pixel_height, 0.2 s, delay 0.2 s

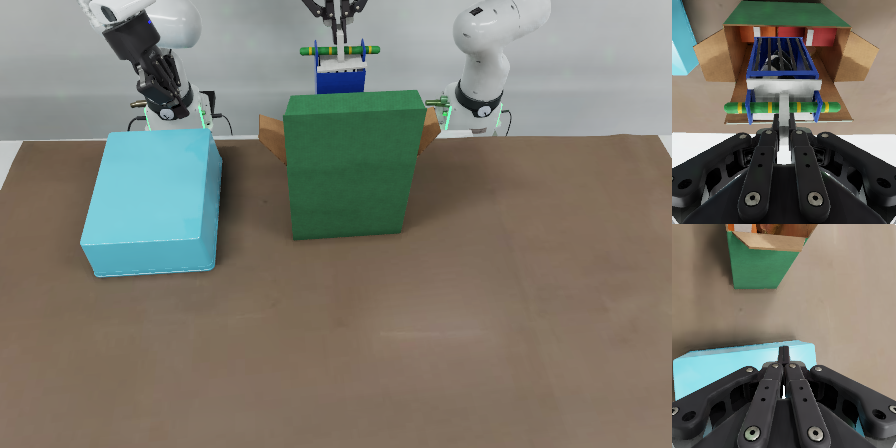R -258 588 667, 39 88 -26, -2 -27 -96, 1. L 14 455 698, 10 93 -36, 99 -6 13, 11. Camera 889, 2 81 59, 100 -2 0

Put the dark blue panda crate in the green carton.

R181111301500500500499 L323039434502504507490
